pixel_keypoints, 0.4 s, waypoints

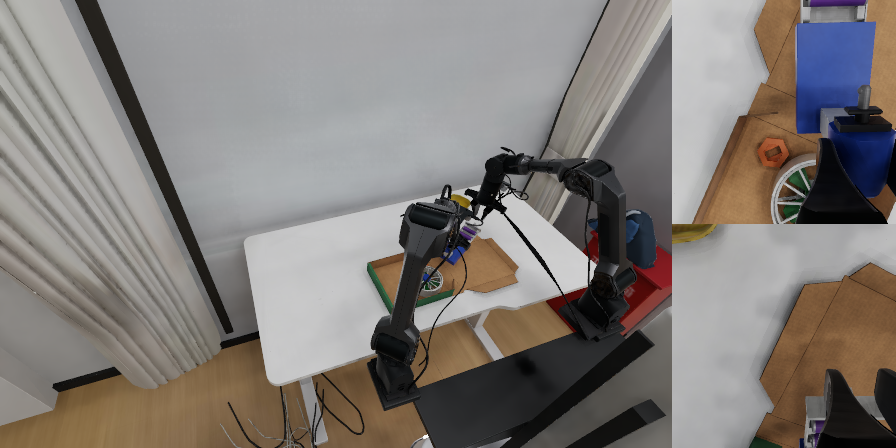R 510 -29 1218, 2 71 71, 69 50 -52, 24. L 365 65 1110, 31 47 83, 69 48 -53, 34. Camera 961, -1 -73 -69

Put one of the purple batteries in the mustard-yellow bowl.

R650465460633495468646496483 L610505501617534504607525498
